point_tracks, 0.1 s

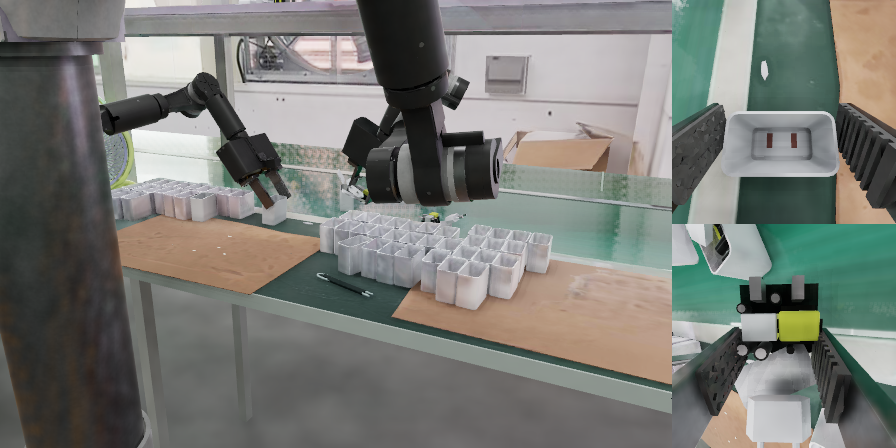R 54 -70 1144, -33 71 62, 77 58 -26, 42. L -129 -57 1153, 53 85 1, -43 28 -86, 63. Camera 366, 0 -95 -32
0: (382.8, 146.1, 1.070)
1: (350.0, 183.2, 1.153)
2: (372.7, 199.6, 1.136)
10: (246.3, 150.0, 1.151)
11: (265.6, 202.3, 1.117)
12: (285.8, 193.1, 1.188)

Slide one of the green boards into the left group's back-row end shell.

0: (381.3, 144.3, 1.061)
1: (346.5, 177.6, 1.145)
2: (359.0, 194.0, 1.127)
10: (245.1, 151.3, 1.155)
11: (263.0, 204.2, 1.117)
12: (285.8, 193.5, 1.198)
